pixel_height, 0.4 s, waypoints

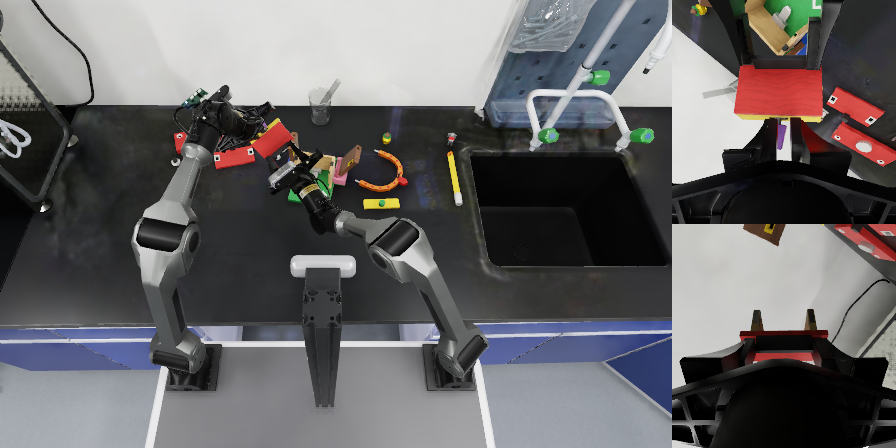R -125 834 690, -53 -9 84, -79 43 -45, 58. L -181 776 709, 23 79 56, -77 51 -39, 11. Camera 1038, 2 87 50, 100 -2 0

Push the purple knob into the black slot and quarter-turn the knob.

R283160193499500499459 L256131269501495507529
